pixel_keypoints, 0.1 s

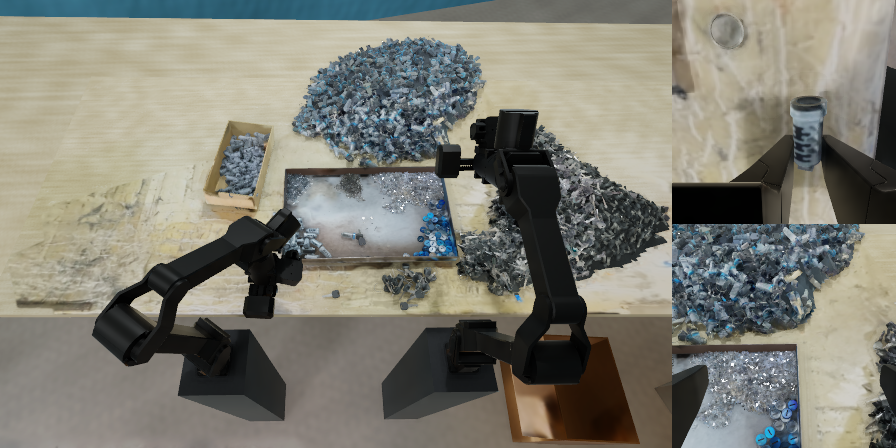R 284 -144 807, 0 -36 93, 100 -1 0, 86. L -161 148 909, -4 52 86, -4 85 -52, 11. Camera 906, 2 -50 -87

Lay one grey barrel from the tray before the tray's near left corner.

R659416500 L425567512432604514432592508
